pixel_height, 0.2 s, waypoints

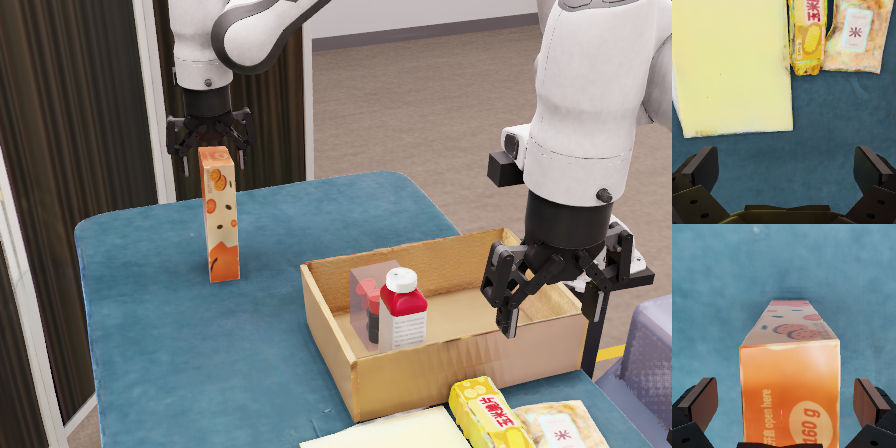R -209 606 1218, 1 100 1, 96 -1 27, 85. L 212 490 640, 0 100 1, 96 0 28, 85. Camera 810, 0 51 86, 100 0 0

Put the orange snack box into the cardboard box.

R217171197499500501499
